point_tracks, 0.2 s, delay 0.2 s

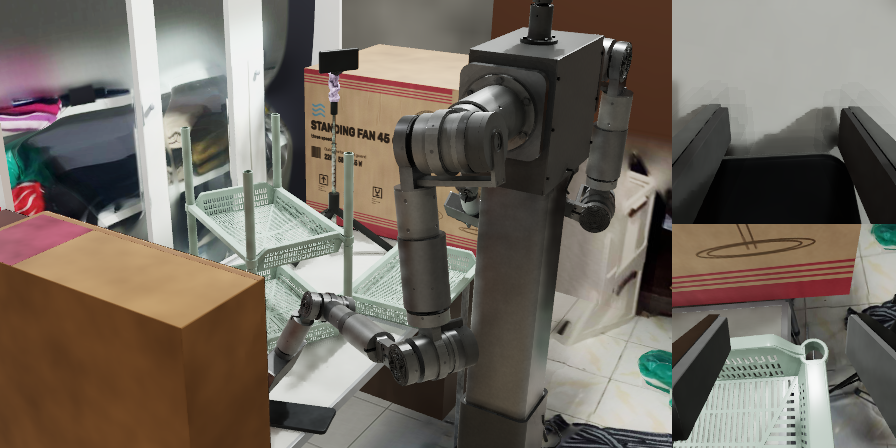R 401 10 2365, 25 34 91, 85 37 -37, 45. L -174 389 1846, -41 75 52, 41 -36 84, 41. Camera 1097, 0 -92 -39
0: (473.7, 212.9, 2.256)
1: (467.3, 223.4, 2.377)
2: (488.4, 232.0, 2.353)
10: (277.3, 364.1, 1.783)
11: (263.8, 392.9, 1.871)
12: (250.3, 407.7, 1.820)

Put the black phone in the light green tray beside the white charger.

10: (279.8, 364.6, 1.782)
11: (266.3, 393.7, 1.870)
12: (253.1, 408.2, 1.819)
